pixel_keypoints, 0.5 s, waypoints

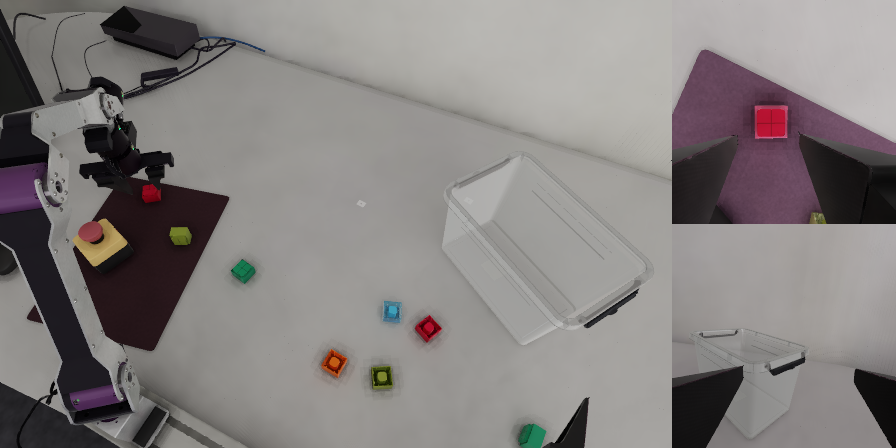R 323 222 461, 43 -74 51, 90 29 -33, 89. L -398 -76 867, -3 43 90, 98 -16 11, 52. Camera 729, 0 -56 -83

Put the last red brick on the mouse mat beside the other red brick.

L326410414370459423329459432
